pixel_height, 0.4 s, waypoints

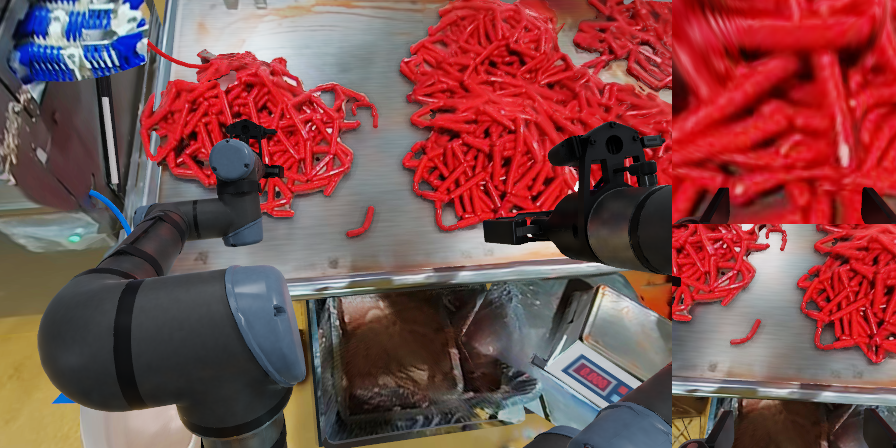R 283 463 253, -8 87 48, 99 0 17, 88. L -140 849 581, 0 86 50, 100 0 -1, 88. Camera 879, 7 88 46, 100 -8 0

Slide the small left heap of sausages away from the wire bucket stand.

L257161030500500500500
